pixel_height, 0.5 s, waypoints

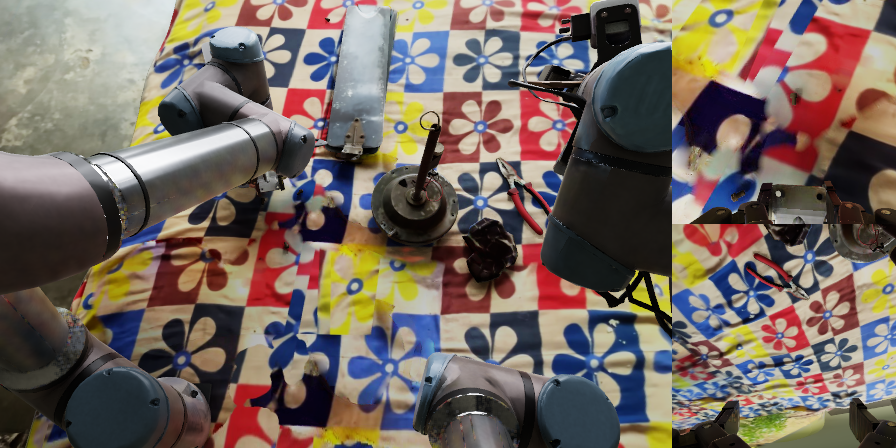R 349 455 418, 38 68 62, -86 1 51, 87. L -116 802 492, 8 97 -21, -95 1 -32, 42. Camera 873, 2 89 45, 100 -2 0

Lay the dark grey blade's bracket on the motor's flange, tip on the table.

R621101417500500500500 L332191069492441496460
